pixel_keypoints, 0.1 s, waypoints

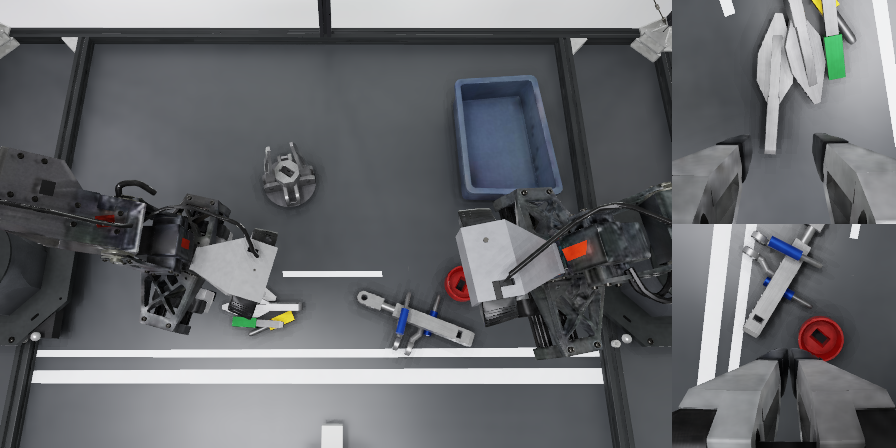R 164 71 506, -30 32 90, -16 -94 29, 0. L -156 69 612, 14 31 94, -26 93 -27, 34. Camera 704, -1 -29 -96

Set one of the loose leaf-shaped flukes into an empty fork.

R736556500655613499650586499 L350546564375604555388552553
